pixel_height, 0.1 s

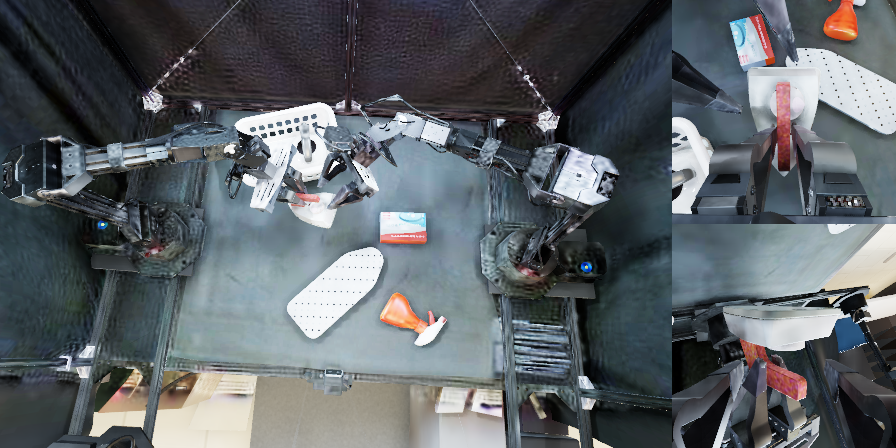R -22 803 330, -71 55 -44, 31 -32 -90, 60. L -74 816 324, 50 86 -15, -31 1 -95, 9. Camera 1051, 0 95 31, 100 0 0

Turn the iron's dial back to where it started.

R321200236500500502501 L303199234500500500491
